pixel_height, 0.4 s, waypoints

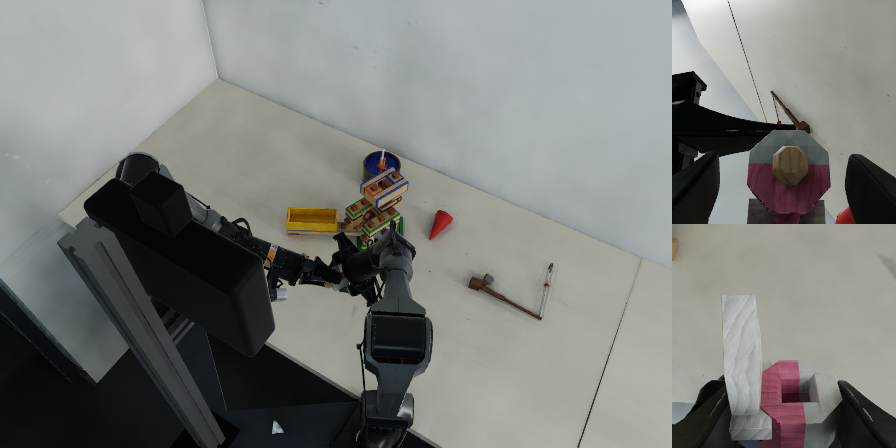R 3 1030 647, -47 84 27, 43 48 -76, 49. L -18 1031 639, 91 36 -18, -26 86 44, 65. Camera 1176, -1 79 61, 100 1 0

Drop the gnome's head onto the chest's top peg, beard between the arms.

R340277146500500500458 L333281142500500500460
